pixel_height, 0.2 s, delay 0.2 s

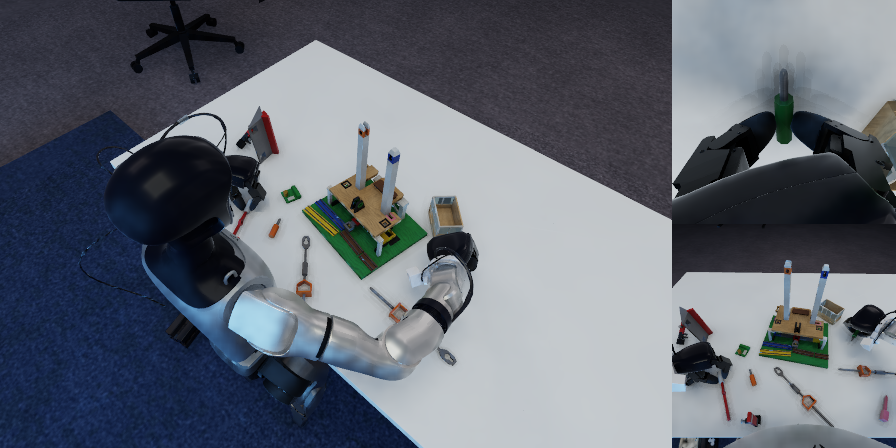R 247 774 439, 39 92 7, -16 0 99, 12, tips -12 75 127, -12 95 124, -49 43 59. L -212 784 619, 13 94 -32, 94 -22 -27, 13, tips 5 72 124, 7 91 130, 46 40 57. Camera 794, 0 81 58, 100 0 0

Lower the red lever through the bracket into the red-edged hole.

R443271027502535500488i500500500 L248207009499500500487
